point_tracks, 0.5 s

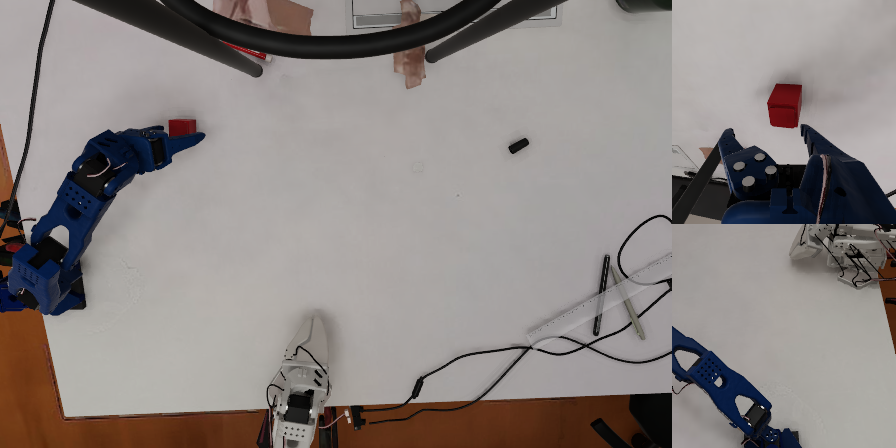R -236 -132 688, 21 -50 84, -98 -14 17, 59. Camera 758, 0 26 -97
0: (120.8, 164.8, 0.587)
1: (196.1, 134.5, 0.682)
2: (145.2, 128.5, 0.695)

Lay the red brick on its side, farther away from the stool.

0: (121.4, 163.1, 0.594)
1: (195.2, 134.6, 0.690)
2: (144.9, 128.2, 0.701)
